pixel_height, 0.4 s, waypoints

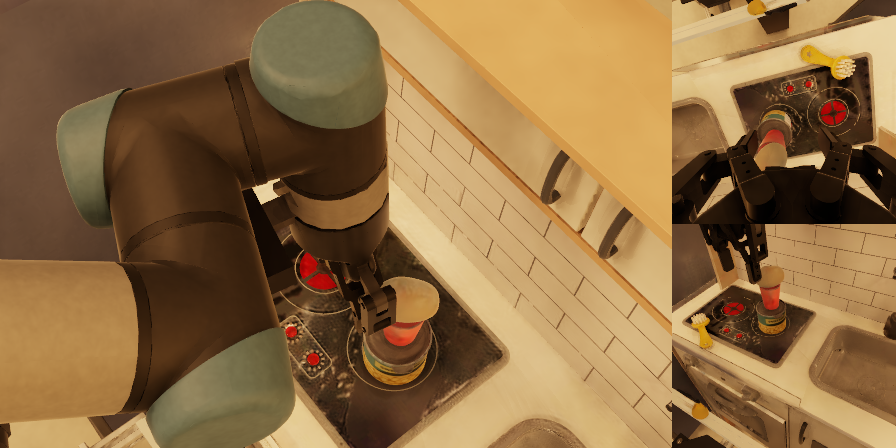R 10 667 334, 7 100 0, -44 3 90, 66. Camera 814, 0 86 51, 100 0 0

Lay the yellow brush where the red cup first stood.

R322289133496488504501
